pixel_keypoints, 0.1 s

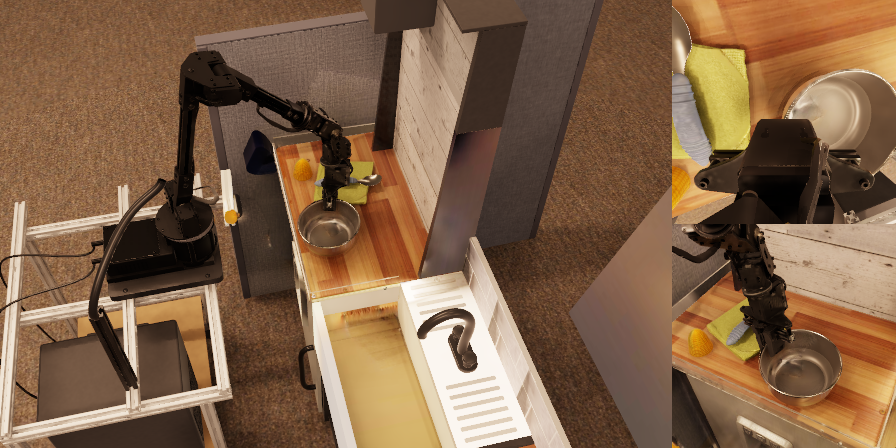R -12 -40 1328, -2 79 61, -1 61 -79, 5. Camera 1038, 0 -64 -77

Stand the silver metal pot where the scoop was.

R494386498494462497493472500
